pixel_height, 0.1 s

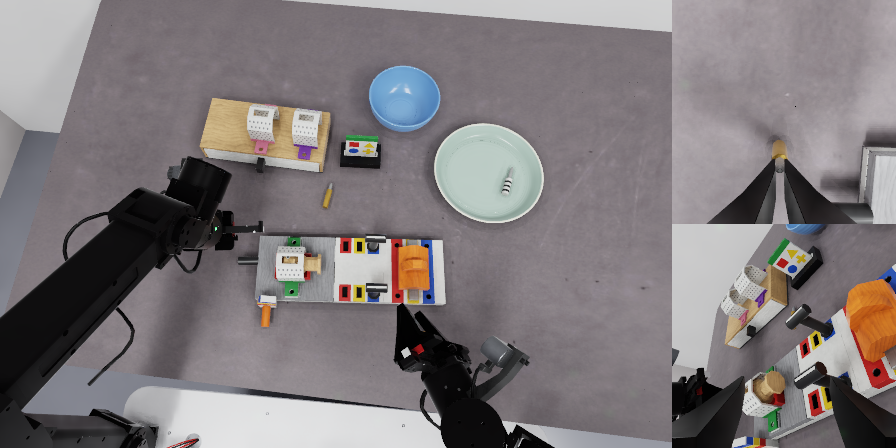R 107 620 66, -34 35 87, 58 81 -10, 52. L -197 708 212, -1 97 25, 100 0 3, 5. Camera 763, 0 95 31, 100 0 0

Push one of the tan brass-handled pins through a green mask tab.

R406309149501479509497 L217231079503503484495
